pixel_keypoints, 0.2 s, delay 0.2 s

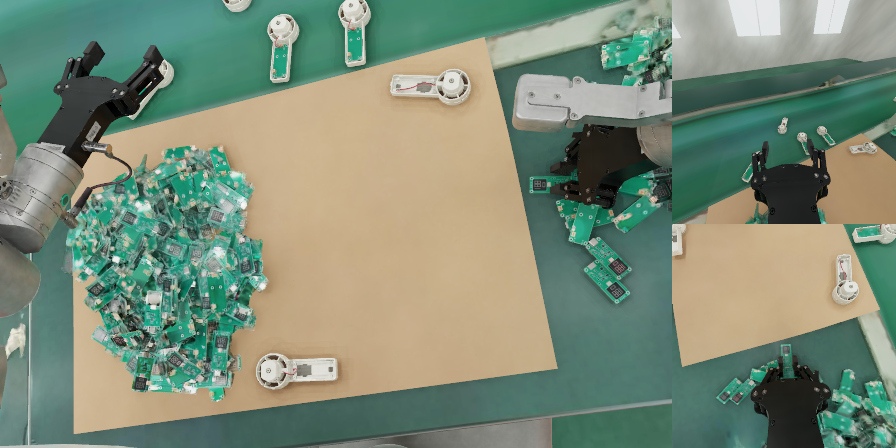R 247 -50 678, -29 20 93, 11 -96 24, 17. L -225 -174 658, 30 -84 45, 92 15 -35, 71. Camera 701, -28 -26 -93

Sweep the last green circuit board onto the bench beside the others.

R812358445722443454725386456
